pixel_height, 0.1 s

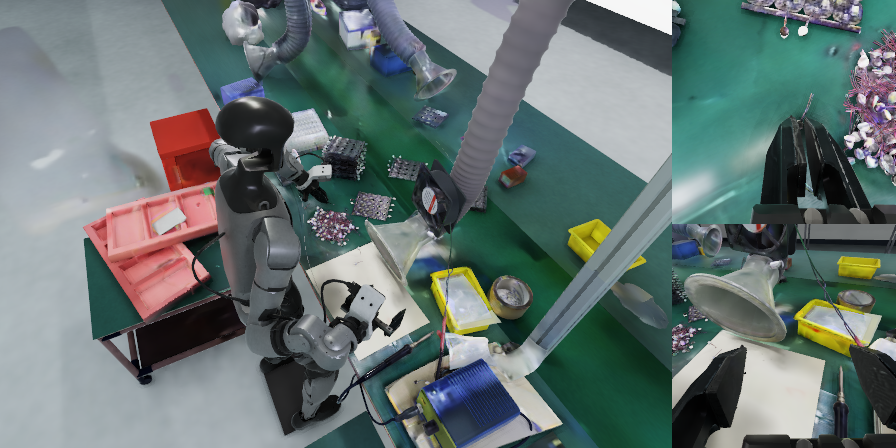R 101 729 440, 63 25 73, 75 3 -66, 80. L -36 881 891, 62 78 -3, -4 -1 -100, 6. Camera 892, 0 74 67, 100 0 0

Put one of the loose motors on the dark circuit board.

R386300163 L325199010501499500494
